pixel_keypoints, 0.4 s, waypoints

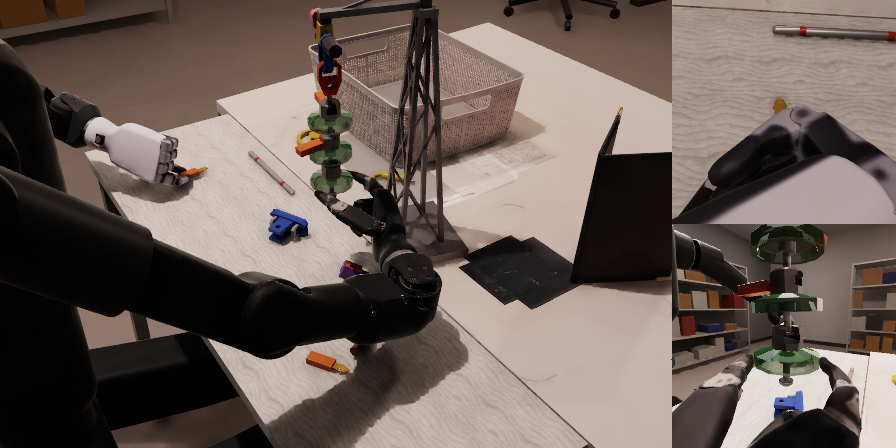R -5 -57 1041, -86 -45 24, 46 -51 72, 61, tips 6 82 173, 7 160 179, -12 101 122, -23 102 121, -37 101 123. L -267 -87 1287, 57 35 74, 59 46 -67, 14, tips 29 113 162, 31 153 166, 30 111 106, 50 114 101, 65 118 97. Camera 683, -1 -82 -58

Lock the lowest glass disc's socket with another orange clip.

R570497500486458506507426495t500500500i500500500m500500500 L296368475355435451351435449t500500500i500500500
